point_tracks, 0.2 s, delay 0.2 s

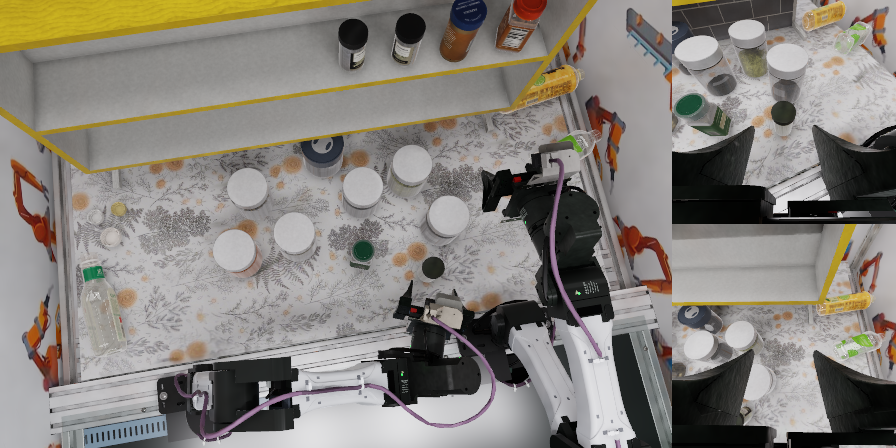R 294 -91 912, -19 -83 53, 98 -16 10, 76. L 181 123 1002, 21 -88 43, 98 19 -7, 77. Camera 1130, 0 -22 -98
0: (535.2, 229.4, 0.849)
1: (481.2, 175.1, 0.907)
2: (534.6, 166.5, 0.917)
10: (423.8, 352.3, 0.950)
11: (458.0, 294.8, 0.998)
12: (407.0, 284.3, 1.005)

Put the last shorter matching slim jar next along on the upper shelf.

0: (542.0, 227.6, 0.835)
1: (490.2, 167.5, 0.884)
2: (546.7, 158.5, 0.888)
10: (426.1, 354.8, 0.962)
11: (458.0, 296.6, 1.010)
12: (407.7, 287.5, 1.015)
